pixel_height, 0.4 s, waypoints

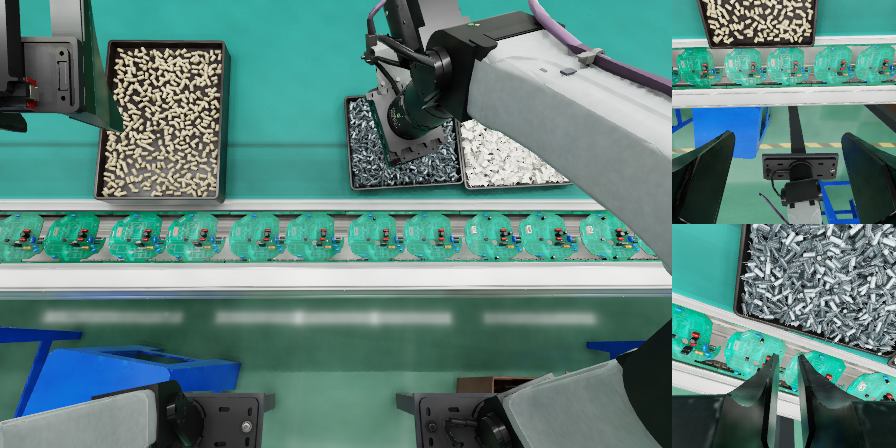R 88 441 304, -16 90 40, 94 1 35, 15. L -245 250 217, 2 89 46, 100 -1 -1, 87. Camera 558, 0 91 41, 100 0 0

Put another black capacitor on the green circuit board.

R420141123489493500501 L061115308
